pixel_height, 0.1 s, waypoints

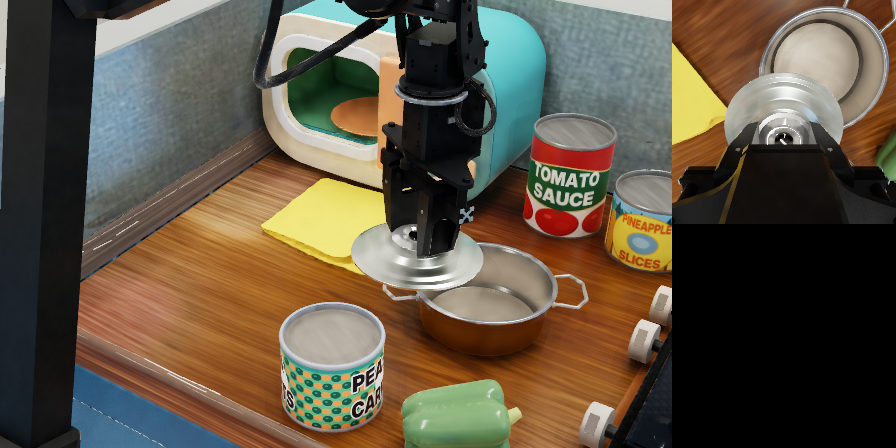R 58 329 542, -1 100 -3, 45 -2 -89, 35. Camera 402, 0 52 86, 100 0 0

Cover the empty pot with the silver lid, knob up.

R483232077505504499465
